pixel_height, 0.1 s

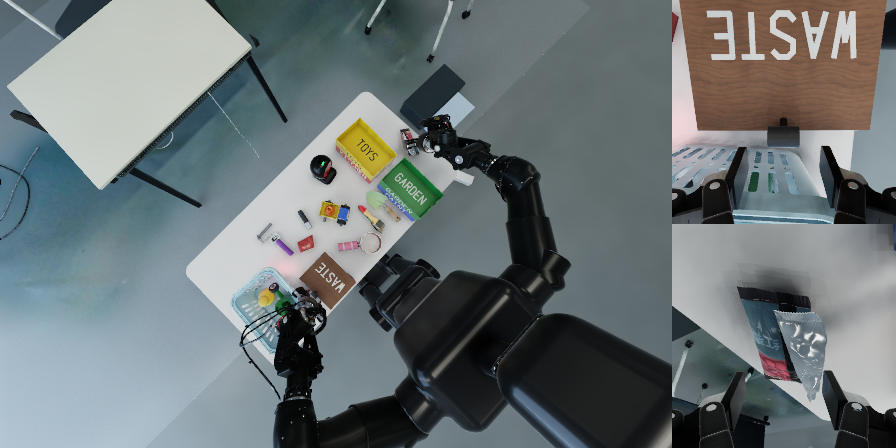R 336 979 463, -14 87 47, -96 0 -28, 63. L -87 889 -191, 6 100 6, 72 0 -70, 56. Camera 1047, 0 100 10, 100 0 0

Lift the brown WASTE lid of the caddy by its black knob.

R413141065500500500499 L313297155500500500499
